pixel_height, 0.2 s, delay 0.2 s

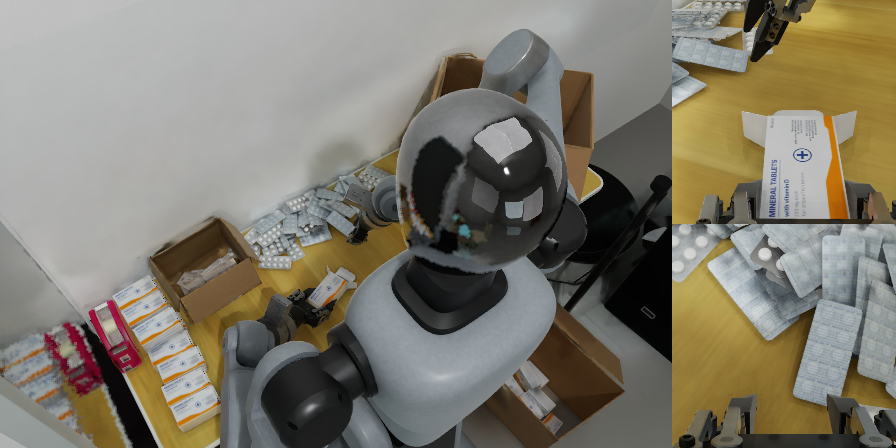R 39 1166 814, -28 90 34, 37 -23 90, 46. L -26 1189 645, 50 53 69, 81 0 -58, 52. Camera 1216, 0 81 59, 100 0 0

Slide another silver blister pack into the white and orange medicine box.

R352228041504527505501 L326295028500500500496
